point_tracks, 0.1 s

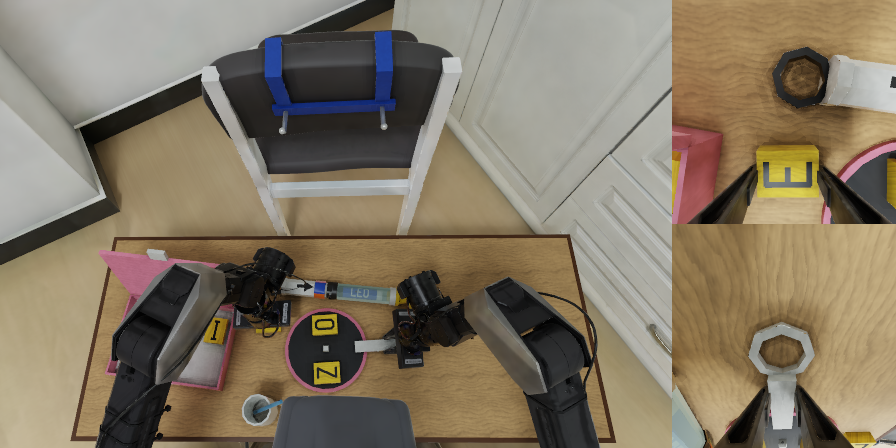R 107 247 942, -43 39 82, 6 91 -40, 22. L -142 207 962, 2 41 91, 100 -6 0, 52. Camera 1276, -2 -41 -91
0: (422.1, 333.1, 0.845)
1: (386.9, 334.0, 0.951)
2: (389.0, 354.9, 0.934)
10: (258.1, 308.7, 0.852)
11: (285.3, 321.7, 0.962)
12: (251.2, 323.9, 0.962)

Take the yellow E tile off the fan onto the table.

0: (422.6, 333.8, 0.849)
1: (388.6, 337.8, 0.954)
2: (389.9, 352.0, 0.942)
10: (257.2, 309.0, 0.856)
11: (280.7, 322.5, 0.965)
12: (254.3, 324.2, 0.965)
